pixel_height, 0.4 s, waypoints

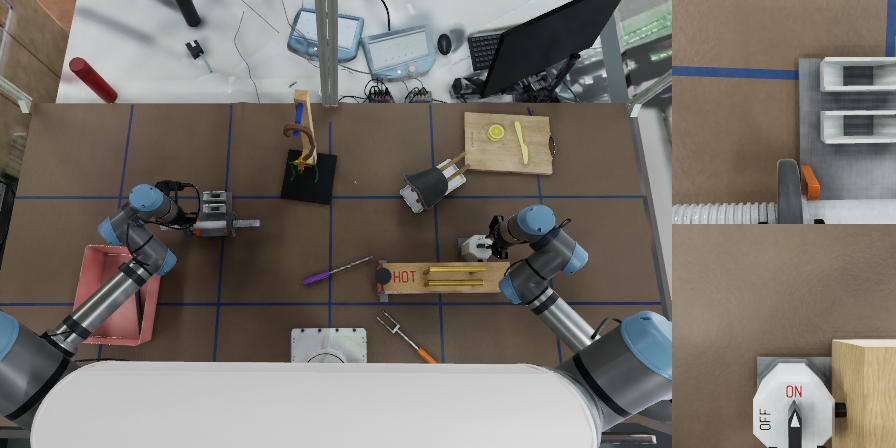R 494 1276 244, -1 100 0, 1 0 -100, 30. L -534 1365 330, 1 100 0, 100 -1 5, 35. Camera 1460, 0 97 23, 100 0 0

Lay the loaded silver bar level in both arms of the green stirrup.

R491242184500500500501 L182221134502497499499
